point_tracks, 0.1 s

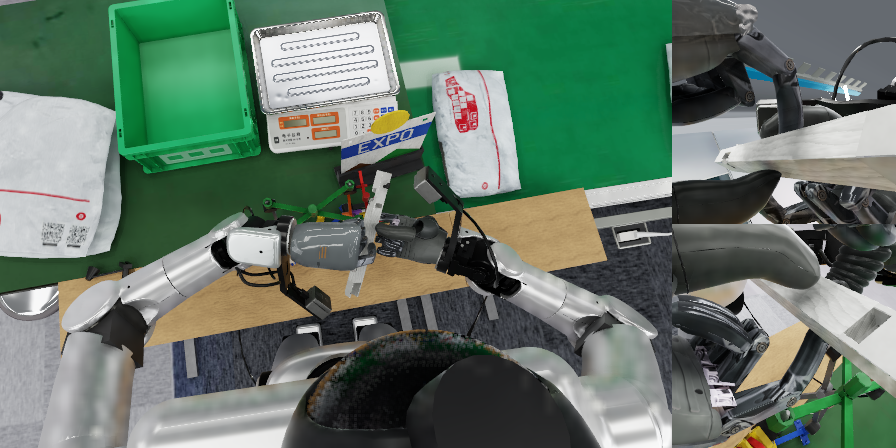R 63 0 693, -88 22 -43, -48 -27 83, 25, tips 66 139 105, 67 143 131, 26 100 80, 23 99 84, 8 124 87. L 52 34 701, 76 -28 58, -64 -27 72, 13, tips 37 -137 103, 22 -132 143, -11 -109 87, -17 -111 85, -26 -133 88. Camera 1008, 0 -22 -98
0: (429.0, 209.6, 0.745)
1: (381.1, 227.8, 0.675)
2: (366.3, 220.6, 0.712)
3: (0.066, 0.139, 0.105)
4: (0.067, 0.143, 0.131)
5: (0.026, 0.100, 0.080)
6: (0.023, 0.099, 0.084)
7: (0.008, 0.124, 0.087)
10: (309.9, 268.0, 0.631)
11: (359.6, 241.2, 0.713)
12: (373.3, 247.2, 0.689)
13: (0.037, -0.137, 0.103)
14: (0.022, -0.132, 0.143)
15: (-0.011, -0.109, 0.087)
16: (-0.017, -0.111, 0.085)
17: (-0.026, -0.133, 0.088)

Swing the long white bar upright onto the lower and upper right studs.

0: (426.5, 210.2, 0.743)
1: (378.0, 228.5, 0.672)
2: (363.6, 221.3, 0.709)
3: (0.066, 0.138, 0.105)
10: (309.9, 268.1, 0.631)
11: (362.3, 242.4, 0.708)
12: (370.5, 246.0, 0.694)
